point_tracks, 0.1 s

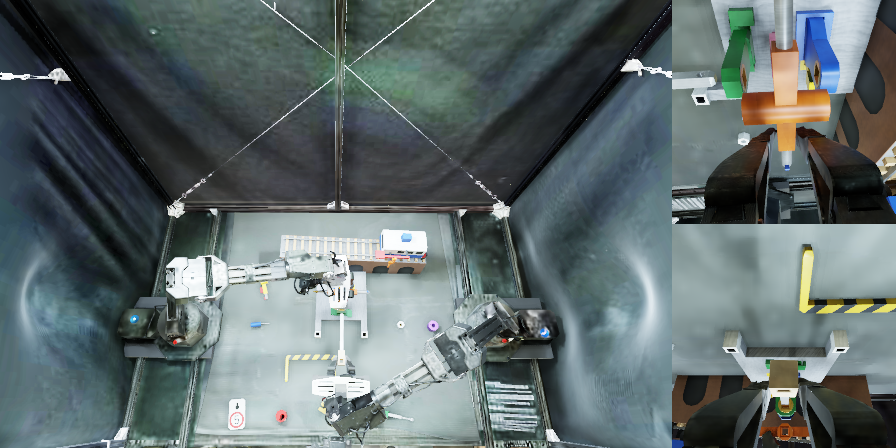R 16 387 1071, 2 -30 95, -100 -2 2, 20. L 44 200 1122, 27 43 86, 1 -90 44, 14. Camera 1228, 0 -44 -90
0: (341.0, 390.3, 0.957)
1: (348.4, 360.0, 1.071)
2: (334.5, 359.6, 1.072)
10: (340.3, 278.9, 1.019)
11: (350.8, 285.6, 1.130)
12: (350.8, 296.6, 1.115)

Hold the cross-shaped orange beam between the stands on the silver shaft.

0: (341.0, 390.3, 0.957)
1: (346.0, 359.9, 1.071)
2: (336.8, 359.6, 1.071)
10: (340.3, 280.6, 1.022)
11: (350.2, 289.5, 1.130)
12: (350.2, 296.0, 1.121)
